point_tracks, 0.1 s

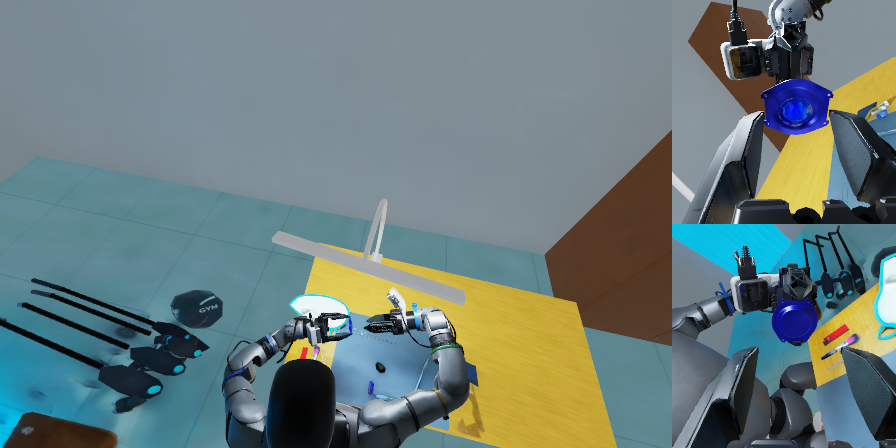R 94 282 853, -96 16 21, 22 1 98, 58. L 33 291 869, 97 -15 -20, 15 99 -4, 44. Camera 1079, 2 -62 -78
0: (412.8, 320.1, 0.828)
1: (367.9, 328.8, 0.815)
2: (370.9, 320.1, 0.891)
10: (307.7, 329.0, 0.893)
11: (349.0, 336.8, 0.868)
12: (345.7, 314.4, 0.870)

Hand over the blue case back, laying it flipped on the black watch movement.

0: (411.1, 320.1, 0.829)
1: (366.3, 328.7, 0.816)
2: (369.4, 320.1, 0.892)
10: (307.7, 329.0, 0.893)
11: (347.9, 329.2, 0.869)
12: (346.9, 322.2, 0.869)
